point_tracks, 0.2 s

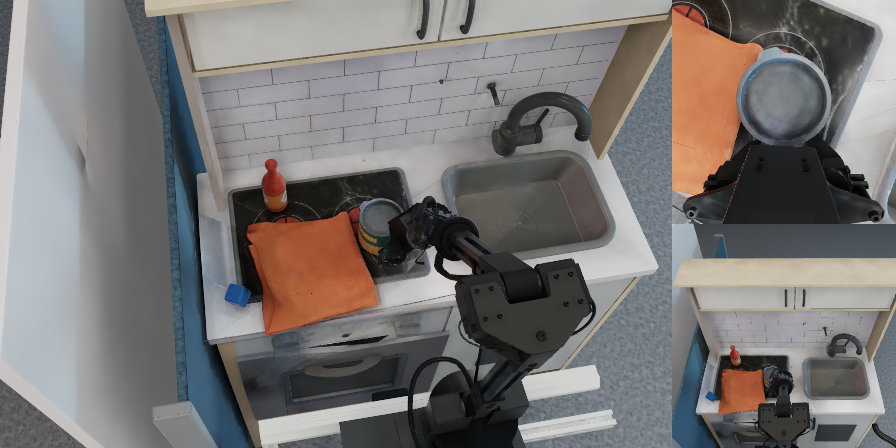R 87 34 981, -24 19 95, 82 -48 30, 36. Camera 886, 0 -51 -86
0: (429.8, 233.5, 0.867)
1: (382.3, 258.4, 0.973)
2: (414.4, 238.7, 0.990)

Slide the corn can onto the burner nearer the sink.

0: (416.8, 224.7, 0.880)
1: (371.3, 252.8, 0.984)
2: (402.4, 233.4, 1.002)
